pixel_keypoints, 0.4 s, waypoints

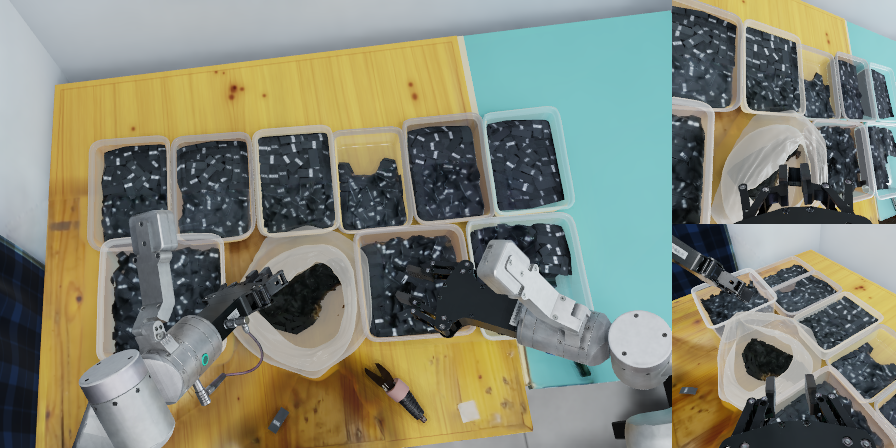R 94 74 852, -84 -22 49, 41 -86 32, 28. L -94 67 875, 38 -39 84, 85 -22 -48, 12. Camera 1020, 0 -29 -96

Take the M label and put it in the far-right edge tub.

R678640496570629486585570488 L393659493468584478456589478
